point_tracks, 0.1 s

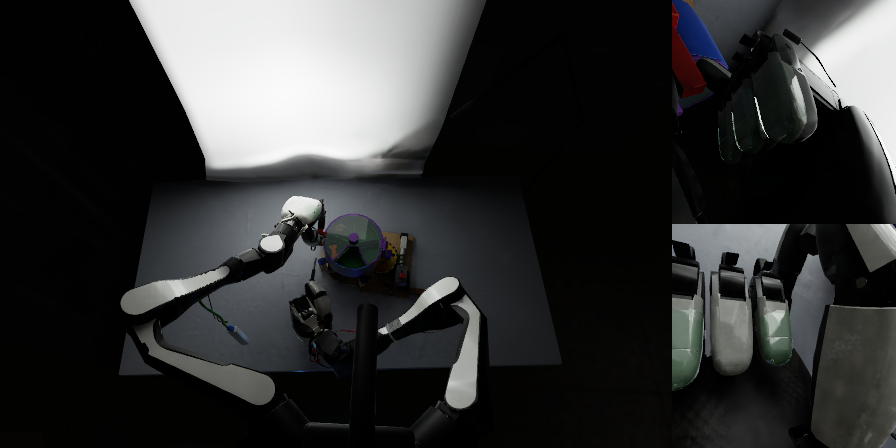R -68 165 1153, 30 -83 47, 49 -29 -82, 12, tips 44 88 62, 48 54 71, 19 76 -1, 32 72 -13, 47 73 -29. L -41 26 1162, 59 41 70, 12 -90 42, 14, tips 15 -91 65, 20 -53 70, 9 -76 -4, 27 -74 -14, 44 -77 -30. Camera 1209, 0 -42 -91
0: (295.4, 326.8, 1.096)
1: (308.4, 286.1, 1.166)
2: (313.6, 284.1, 1.140)
3: (0.044, 0.088, 0.062)
4: (0.048, 0.054, 0.071)
5: (0.019, 0.076, -0.001)
6: (0.032, 0.072, -0.013)
7: (0.047, 0.073, -0.029)
10: (292.0, 214.7, 1.078)
11: (321.8, 227.7, 1.169)
12: (320.1, 239.1, 1.155)
13: (0.015, -0.091, 0.065)
14: (0.020, -0.053, 0.070)
15: (0.009, -0.076, -0.004)
16: (0.027, -0.074, -0.014)
17: (0.044, -0.077, -0.030)

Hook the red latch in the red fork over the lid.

0: (296.2, 325.0, 1.097)
1: (309.7, 284.0, 1.162)
2: (313.0, 282.7, 1.146)
3: (0.044, 0.088, 0.063)
4: (0.048, 0.053, 0.071)
10: (292.0, 214.7, 1.078)
11: (321.5, 230.1, 1.166)
12: (320.4, 236.7, 1.158)
